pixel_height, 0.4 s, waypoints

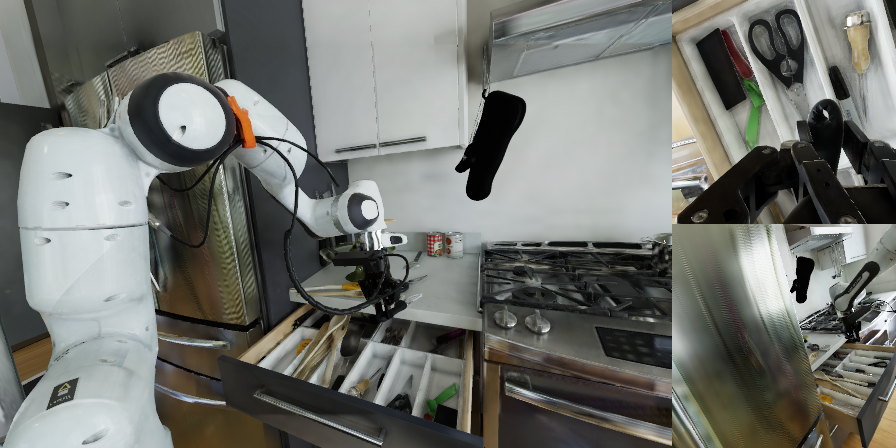R 92 364 666, 8 98 -19, -65 19 73, 26. Camera 431, -2 17 98, 100 9 0

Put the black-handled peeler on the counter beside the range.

R416295058498533503474
